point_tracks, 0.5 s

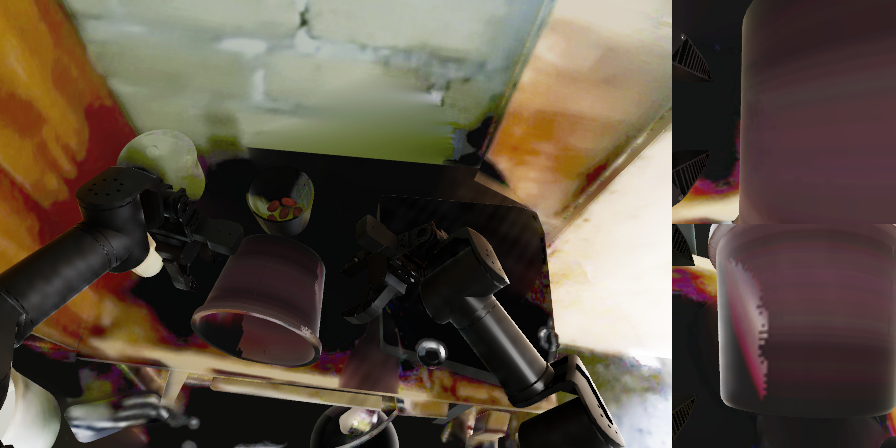R 7 144 935, -72 46 52, 5 -72 70, 94. L -268 97 948, 5 58 81, -31 78 -54, 58. Camera 995, 0 -48 -88
0: (387.2, 272.7, 0.872)
1: (338.3, 322.8, 0.895)
2: (340.7, 274.6, 0.975)
10: (181.9, 239.4, 0.850)
11: (191.4, 289.7, 0.927)
12: (209.7, 256.8, 0.969)

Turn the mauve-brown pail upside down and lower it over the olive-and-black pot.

0: (387.0, 272.7, 0.872)
1: (338.1, 322.9, 0.894)
2: (340.6, 274.6, 0.974)
10: (186.9, 235.8, 0.859)
11: (192.6, 287.6, 0.932)
12: (211.2, 255.6, 0.977)
